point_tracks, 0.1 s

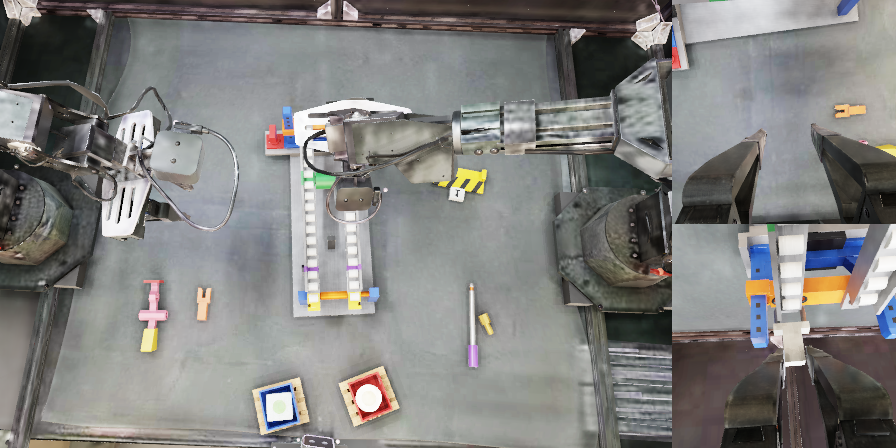R 16 -163 719, -5 -33 94, -100 4 -3, 15. L -200 -30 645, 39 28 88, -3 95 -30, 35. Camera 784, 1 -29 -96
0: (353.7, 124.3, 0.606)
1: (359.1, 112.3, 0.719)
2: (335.2, 113.0, 0.718)
10: (111.8, 165.7, 0.540)
11: (181.5, 221.1, 0.637)
12: (186.5, 181.7, 0.653)

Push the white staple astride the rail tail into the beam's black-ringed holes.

0: (354.3, 124.8, 0.608)
1: (354.1, 113.4, 0.722)
2: (340.6, 113.8, 0.721)
10: (111.5, 165.7, 0.540)
11: (181.4, 221.1, 0.637)
12: (186.4, 181.7, 0.653)
